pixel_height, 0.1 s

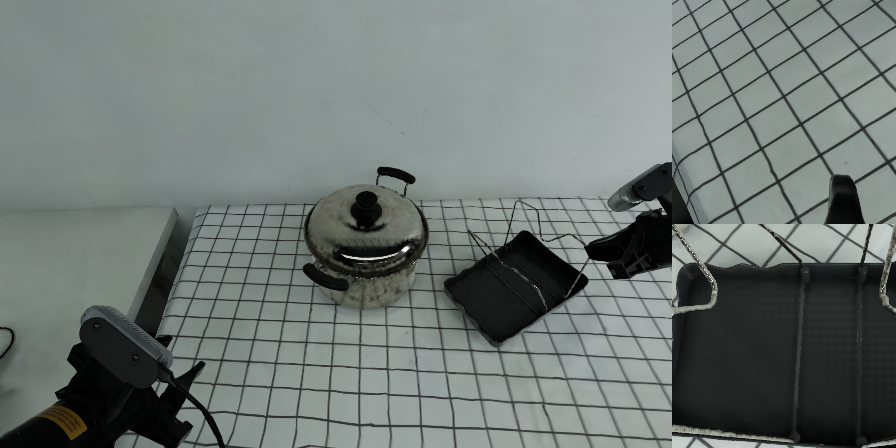R 357 399 316, -28 80 52, 85 -4 53, 3. L -204 408 171, 22 64 73, 81 30 -51, 46. Camera 595, -3 73 69, 100 4 0

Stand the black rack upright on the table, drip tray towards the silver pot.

R594266199501484501497 L191353194493515503499
